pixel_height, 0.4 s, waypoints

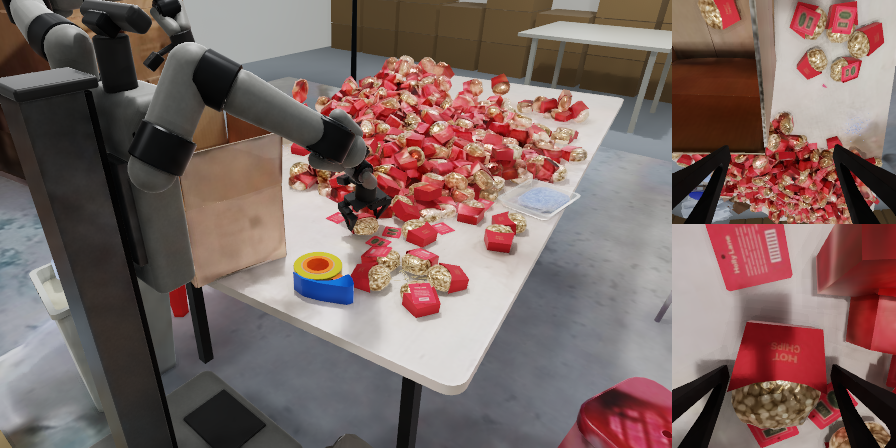R 75 675 1210, -3 98 22, 82 -10 56, 89. L -363 322 1321, 18 98 12, -58 1 82, 89. Camera 705, 0 49 87, 100 0 0

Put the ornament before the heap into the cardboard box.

R363221029500500500498 L198083383500500500501
